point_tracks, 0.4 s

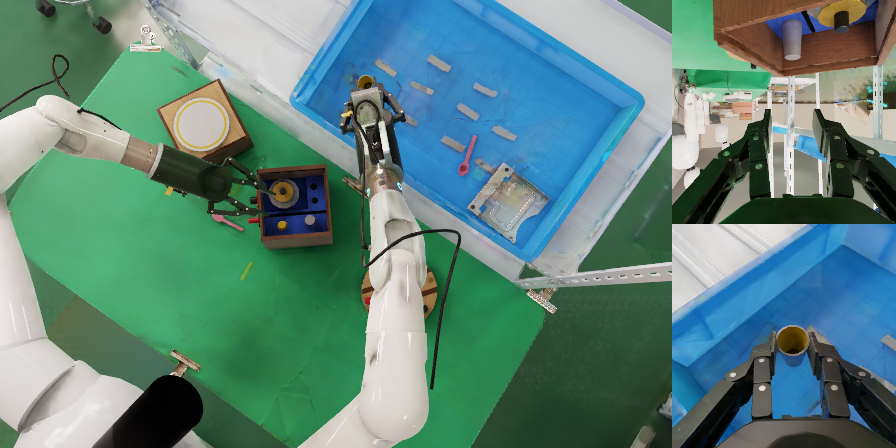R 57 -261 1240, -8 -79 61, 98 -19 -11, 29. L -142 -43 1343, 85 32 42, 30 -95 13, 38. Camera 1539, 0 -16 -99
0: (373.9, 129.7, 1.166)
1: (353.6, 88.0, 1.243)
2: (379.1, 82.4, 1.237)
10: (211.9, 182.4, 1.292)
11: (270.9, 189.6, 1.346)
12: (261.9, 216.6, 1.339)

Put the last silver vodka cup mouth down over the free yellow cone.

0: (375.7, 134.1, 1.137)
1: (356.4, 91.7, 1.214)
2: (375.5, 88.4, 1.213)
10: (212.0, 182.3, 1.292)
11: (271.0, 189.4, 1.346)
12: (262.0, 216.7, 1.339)
